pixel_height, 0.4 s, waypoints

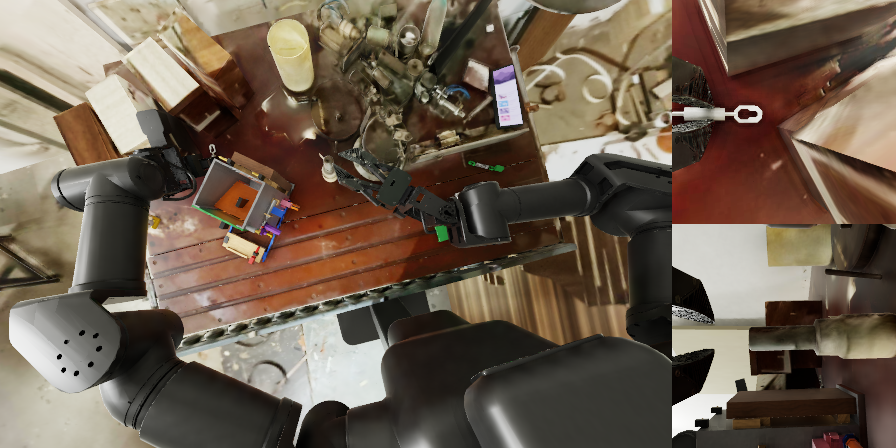R 1 505 149, -85 13 51, -52 -3 -85, 25. L -393 685 200, -6 92 38, 98 -1 18, 11. Camera 700, -1 100 0, 100 1 0

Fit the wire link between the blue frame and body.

R344153212478510512525 L207159055502505501489
